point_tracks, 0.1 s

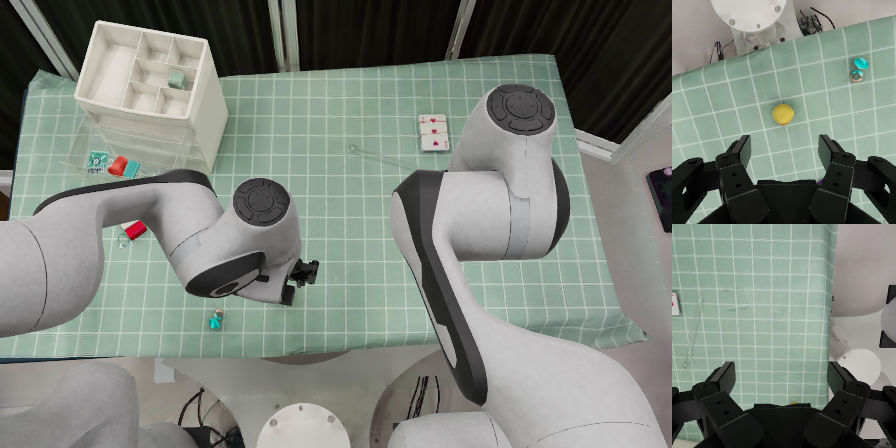R 180 -6 921, -2 34 94, 1 94 -34, 85. L -97 91 1058, -1 37 93, -98 -18 6, 62. Camera 1161, 1 -36 -93
0: (473.1, 188.9, 0.808)
1: (452.0, 188.1, 0.938)
2: (457.6, 253.2, 0.903)
10: (274.6, 254.7, 0.946)
11: (257.0, 272.2, 1.060)
12: (303.2, 281.0, 1.056)

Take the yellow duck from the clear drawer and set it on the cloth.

done
